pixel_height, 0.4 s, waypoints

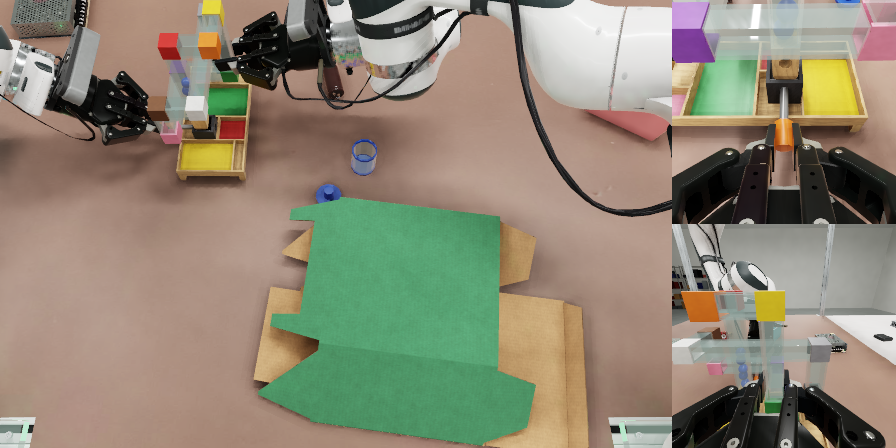R -167 681 575, -97 25 2, 3 2 100, 24. L -289 782 519, 79 61 0, -1 0 -100, 16. Camera 834, 1 92 40, 100 -1 0

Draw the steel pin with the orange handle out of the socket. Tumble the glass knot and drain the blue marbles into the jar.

R226058150500501500476 L160124053500500500485
